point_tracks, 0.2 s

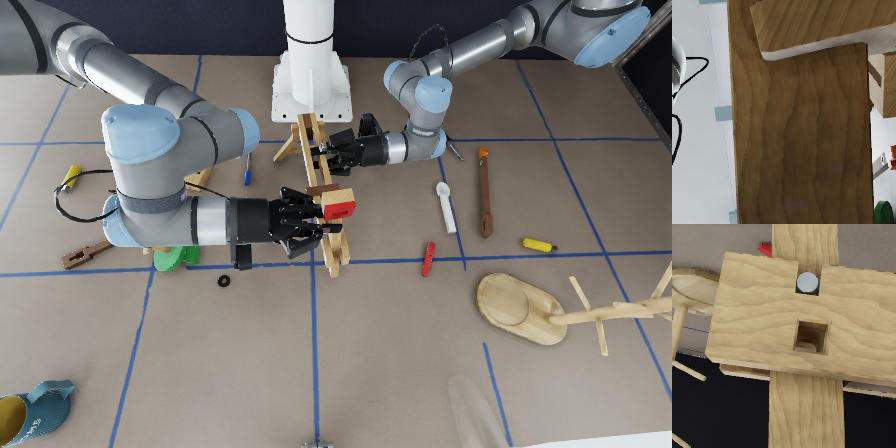R -6 -5 501, 94 0 34, -21 -80 56, 31. L -51 -158 678, -98 16 -15, -4 51 86, 45. Camera 703, 5 -41 -91
0: (263.7, 221.0, 0.461)
1: (335.8, 232.7, 0.487)
2: (330.1, 209.8, 0.516)
10: (362.8, 152.3, 0.695)
11: (315.1, 167.6, 0.706)
12: (314.6, 148.4, 0.650)

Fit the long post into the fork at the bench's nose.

0: (263.8, 218.6, 0.463)
1: (334.0, 223.6, 0.497)
2: (331.7, 215.0, 0.509)
10: (362.8, 152.3, 0.695)
11: (315.0, 162.0, 0.689)
12: (314.8, 154.7, 0.667)
